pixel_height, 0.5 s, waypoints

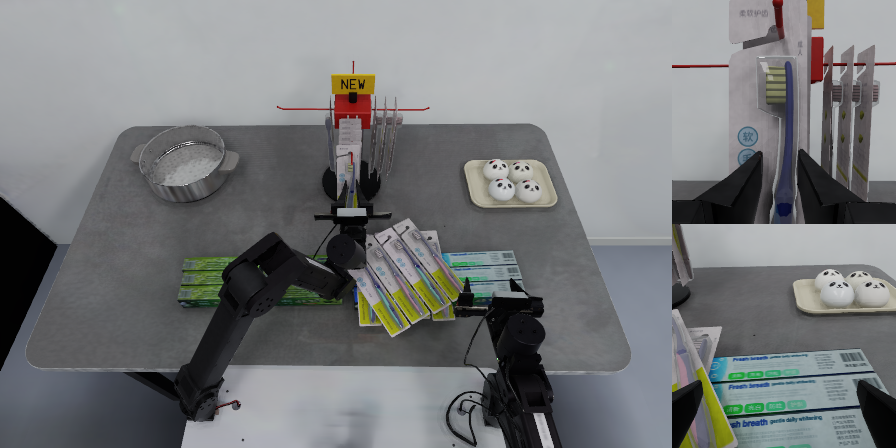R 316 806 385, 4 26 97, 100 3 -5, 92. L 21 727 597, 0 -25 97, 100 1 0, 21. Camera 918, -2 83 56, 100 2 0

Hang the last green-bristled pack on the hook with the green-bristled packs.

L352186188500501501479
